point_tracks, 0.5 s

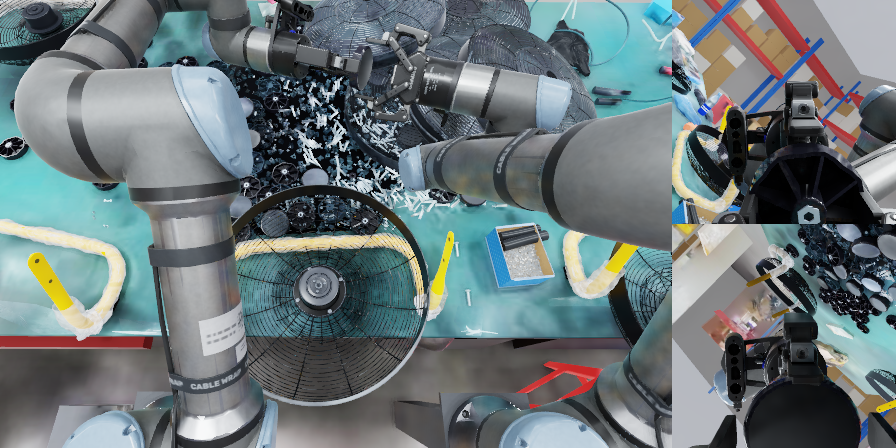R 44 -272 617, -91 -31 29, -20 92 35, 87. L 45 -270 616, 90 31 -29, -37 25 -89, 64. Camera 819, 0 -42 -91
0: (428.3, 81.9, 0.582)
1: (368.1, 35.0, 0.598)
2: (354.2, 100.3, 0.635)
10: (301.6, 57.4, 0.651)
11: (353.9, 65.8, 0.579)
12: (368.7, 72.7, 0.654)

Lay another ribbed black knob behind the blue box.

0: (428.3, 81.8, 0.582)
1: (365.3, 48.1, 0.605)
2: (356.7, 88.5, 0.628)
10: (301.6, 57.4, 0.651)
11: (357.8, 67.6, 0.596)
12: (365.5, 71.2, 0.636)
